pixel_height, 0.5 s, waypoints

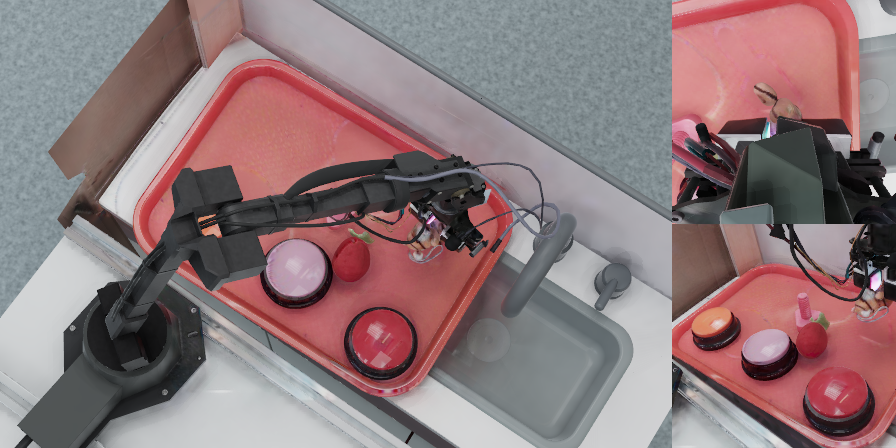R 118 1250 369, 0 100 0, 73 0 -68, 18. Camera 1341, 0 96 28, 100 0 0

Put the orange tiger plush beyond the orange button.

R280143103499546501482
